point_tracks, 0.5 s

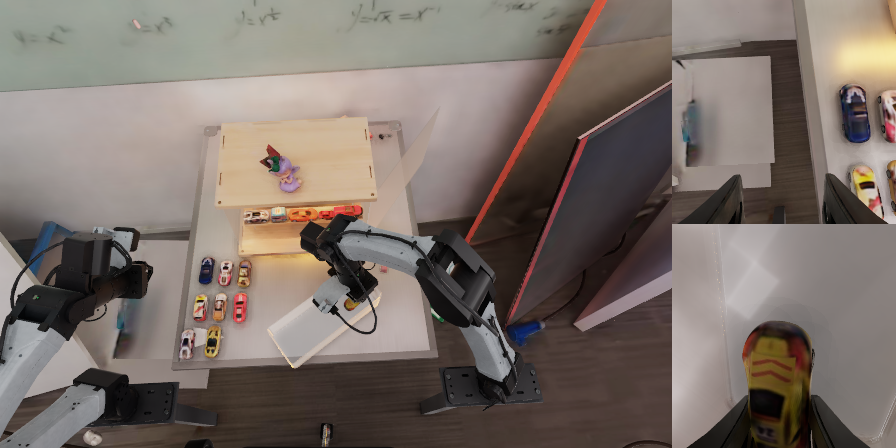R 52 167 959, 20 60 78, -64 -52 57, 28. L -411 96 845, 2 -12 99, 100 4 -1, 40. Camera 956, 1 -47 -88
0: (349.5, 268.5, 0.866)
1: (365.1, 301.1, 0.946)
2: (351.5, 288.5, 0.973)
10: (104.8, 285.9, 0.726)
11: (152.8, 270.9, 0.845)
12: (124.0, 269.7, 0.846)

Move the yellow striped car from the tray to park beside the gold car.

0: (350.6, 266.8, 0.855)
1: (364.0, 298.6, 0.938)
2: (353.1, 288.4, 0.959)
10: (105.0, 286.0, 0.726)
11: (153.1, 270.9, 0.845)
12: (123.7, 269.7, 0.846)
